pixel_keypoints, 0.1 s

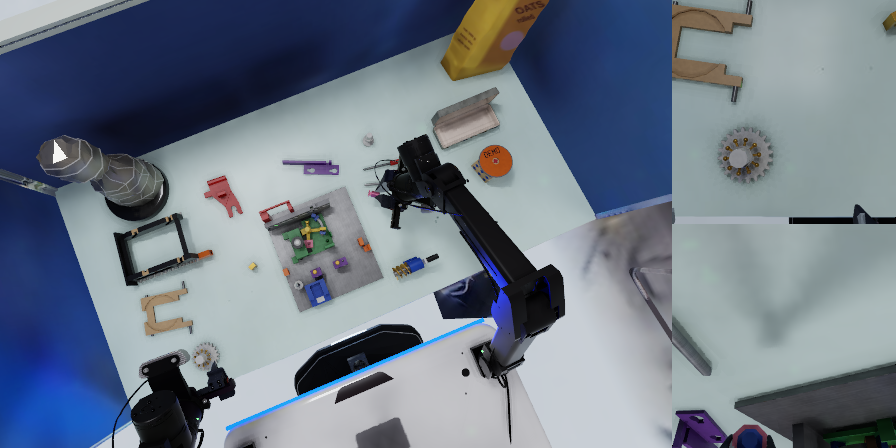R 100 -69 926, -46 7 88, -14 98 -16, 13. L -264 281 741, -16 -30 94, 94 -35 5, 79. Camera 968, 0 -15 -99

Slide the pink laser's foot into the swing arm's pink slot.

R575442469541448469541461472 L346799500386709500333740500
